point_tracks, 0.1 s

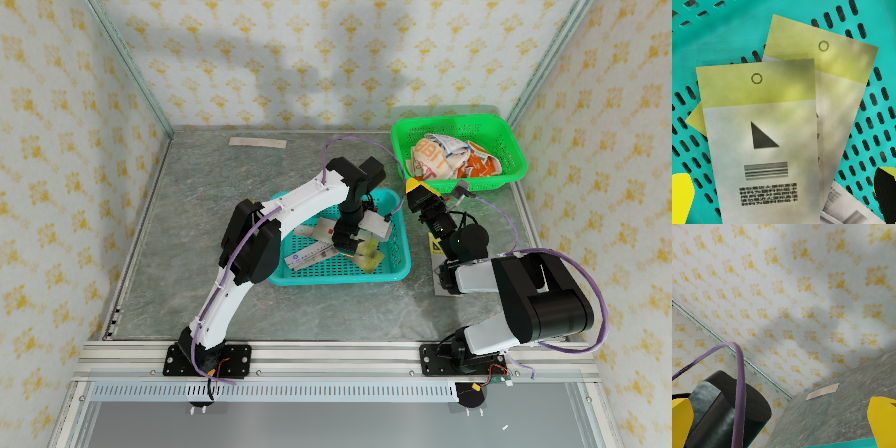R 189 -92 780, -47 -86 19, 43 -3 90, 93. L 56 31 889, 18 58 80, -37 79 -49, 89. Camera 855, 0 -50 -87
0: (444.0, 229.1, 0.757)
1: (411.3, 183.1, 0.729)
2: (421.5, 186.5, 0.830)
10: (350.5, 208.0, 0.794)
11: (349.9, 252.6, 0.862)
12: (363.9, 219.6, 0.916)

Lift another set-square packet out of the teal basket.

0: (443.9, 229.1, 0.757)
1: (411.3, 183.1, 0.729)
2: (421.5, 186.5, 0.831)
10: (351.7, 210.5, 0.811)
11: (350.4, 252.2, 0.886)
12: (363.1, 219.2, 0.936)
